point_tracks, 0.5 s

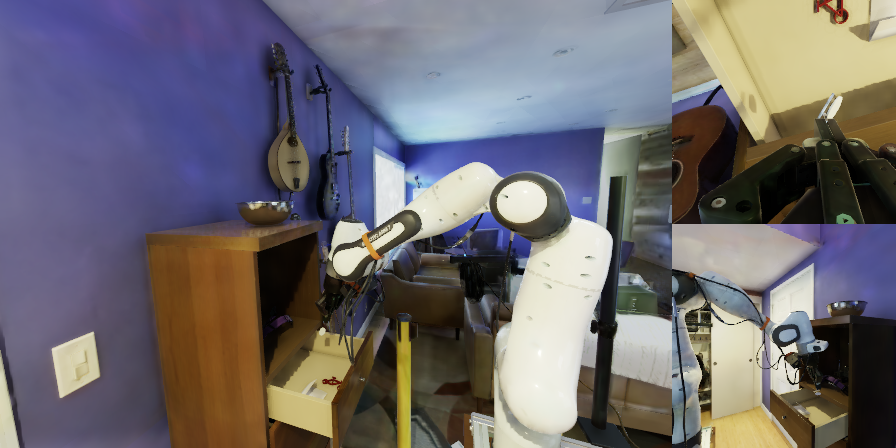R -32 310 891, -24 93 28, -64 6 -77, 1. Camera 702, -4 -99 -12
0: (335.0, 286.7, 0.857)
1: (328.4, 317.1, 0.899)
2: (324.1, 319.3, 0.882)

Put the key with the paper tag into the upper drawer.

0: (334.6, 307.1, 0.866)
1: (328.7, 335.1, 0.913)
2: (324.6, 337.7, 0.898)
